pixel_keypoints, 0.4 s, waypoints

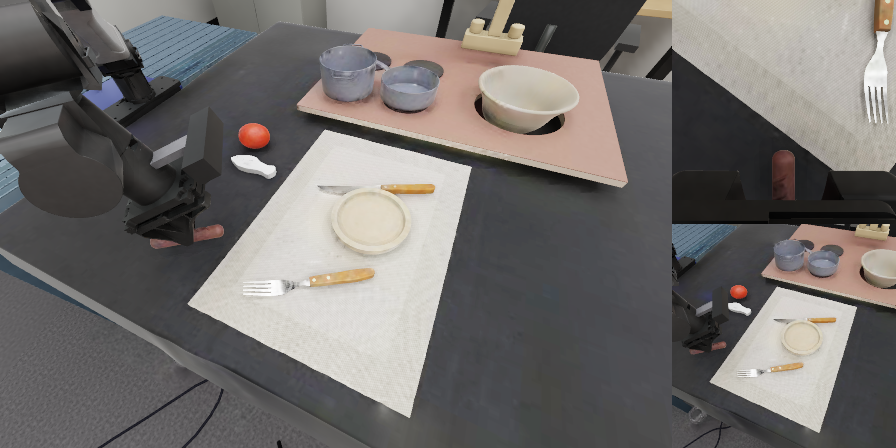R -220 15 407, 35 49 80, 21 79 -58, 17. Camera 373, -2 -59 -81

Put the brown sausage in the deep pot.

R275334446364432440361446461
